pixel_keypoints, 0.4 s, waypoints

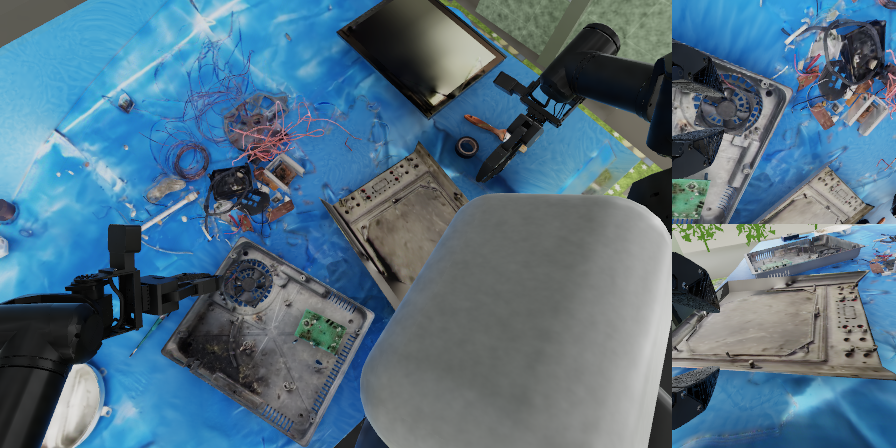R 347 -106 908, -55 73 40, 52 -7 85, 54. L -257 113 797, 46 -8 88, 89 4 -46, 31. Camera 931, 0 -32 -95

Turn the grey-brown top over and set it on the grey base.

R682372500641433496648434503 L402568580451549561437557562
